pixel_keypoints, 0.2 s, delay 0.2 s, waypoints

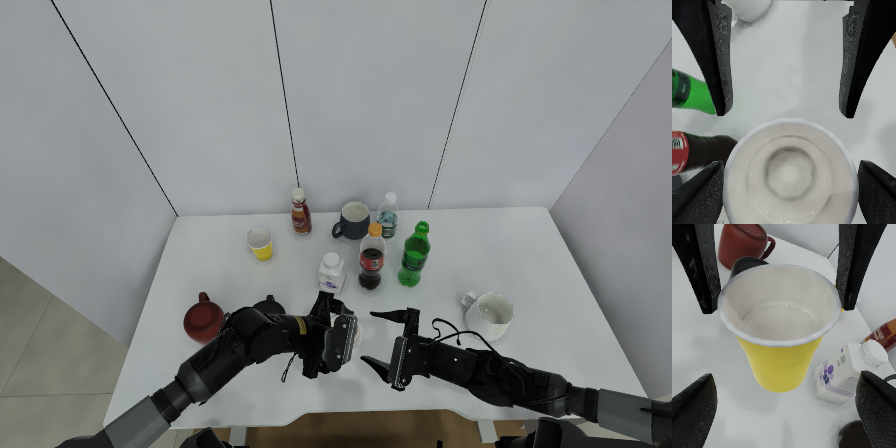R 72 219 672, -79 -10 60, 23 -96 14, 79. L 12 206 653, 60 24 77, -20 97 -14, 74. Camera 844, -2 -63 -78

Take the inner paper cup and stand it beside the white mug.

R573691544512701540524624541 L464663498502699499511628499
